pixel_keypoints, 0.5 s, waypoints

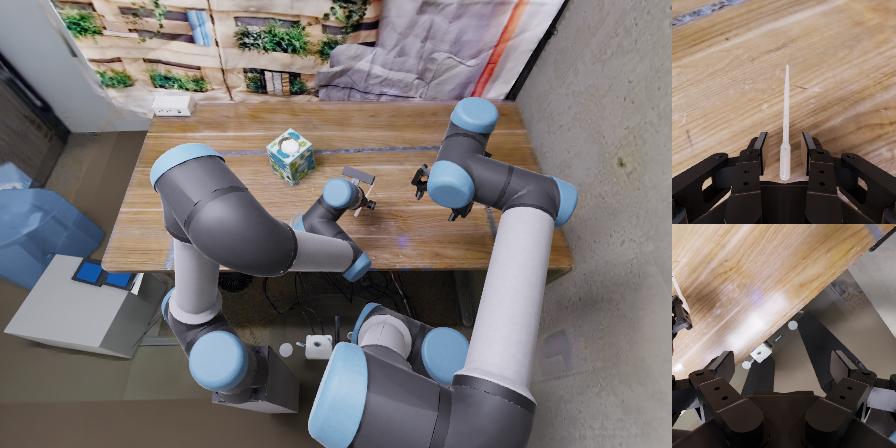R 242 -41 868, 0 51 86, 74 57 -34, 85. L 75 -77 1158, 24 0 97, 90 37 -23, 30. Camera 1036, -1 -49 -87

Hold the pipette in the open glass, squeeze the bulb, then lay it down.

R612428500 L516463504531472503514462505
